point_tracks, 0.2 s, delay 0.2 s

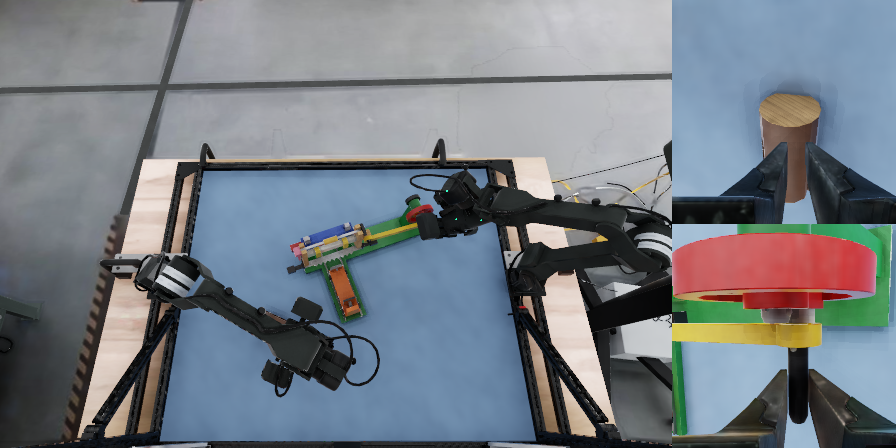R 235 24 1032, -54 29 79, 82 -5 57, 10. L -106 262 932, -15 14 98, -42 89 -19, 9. Camera 1031, -1 -42 -91
0: (463.7, 219.4, 0.937)
1: (423.0, 233.6, 1.024)
2: (431.0, 232.8, 1.041)
10: (292.9, 344.4, 0.815)
11: (287.8, 342.3, 0.929)
12: (293.3, 330.7, 0.935)

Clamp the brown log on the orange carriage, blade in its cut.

0: (463.8, 219.4, 0.937)
1: (424.0, 233.4, 1.025)
2: (430.1, 232.9, 1.039)
10: (291.9, 342.8, 0.830)
11: (282.7, 350.9, 0.940)
12: (297.2, 320.0, 0.955)
